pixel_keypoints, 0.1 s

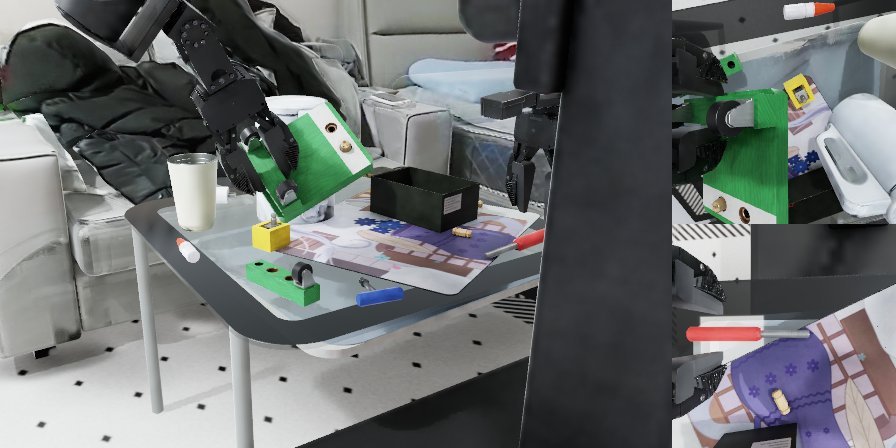R 331 -21 1041, -1 94 33, -53 -28 80, 43. L -92 -67 893, 35 69 63, 84 -53 12, 30. Camera 387, 0 -94 -33

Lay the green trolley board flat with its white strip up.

R706374500714490498683473502 L401317513444418502433429504
